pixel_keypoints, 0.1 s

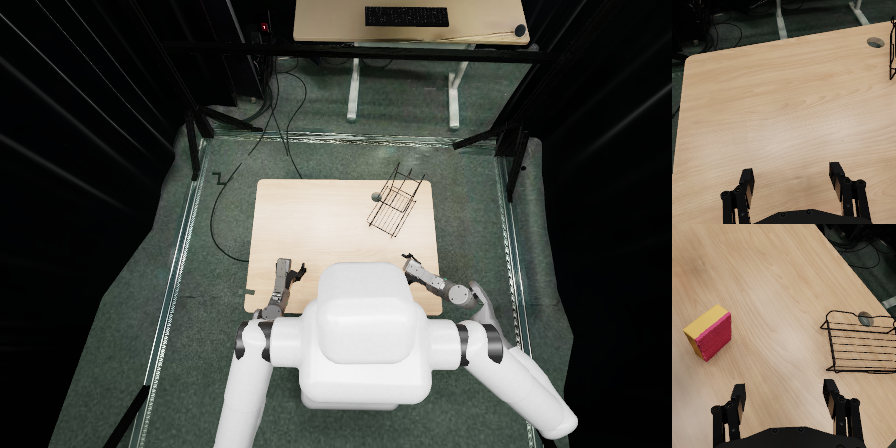R 222 148 1146, -58 -27 77, 49 -87 7, 72. L -159 146 1192, 14 -58 80, 99 15 -7, 72. Camera 1345, -1 -34 -94

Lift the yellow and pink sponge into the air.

R588578502556581502564544500
